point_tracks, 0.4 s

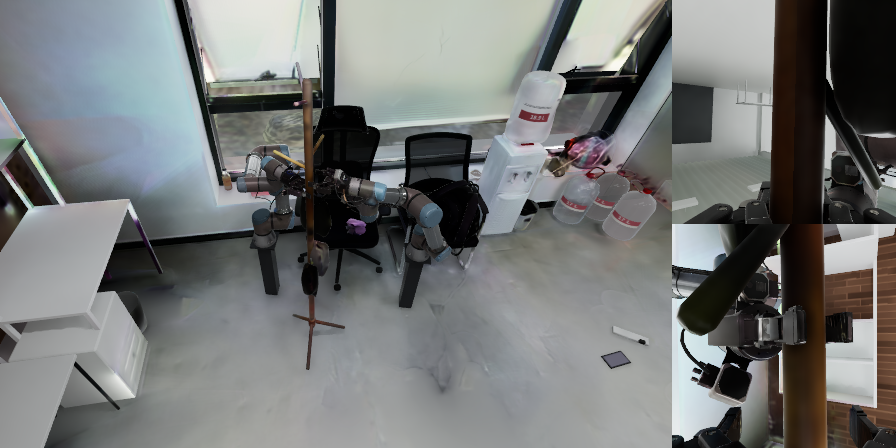R -105 -199 1588, -96 -23 17, -28 65 -71, 87. L -103 -133 1626, 73 50 -47, 69 -49 54, 37. Camera 2319, 2 -73 -69
0: (338.4, 183.4, 1.569)
1: (315.4, 170.7, 1.627)
2: (307.3, 184.6, 1.550)
10: (294.0, 181.3, 1.682)
11: (317.0, 190.7, 1.641)
12: (307.7, 196.5, 1.611)

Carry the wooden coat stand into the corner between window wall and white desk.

0: (359.7, 185.6, 1.564)
1: (334.0, 174.2, 1.614)
2: (329.3, 188.9, 1.536)
10: (293.9, 180.4, 1.683)
11: (313.9, 191.5, 1.631)
12: (310.6, 193.5, 1.620)
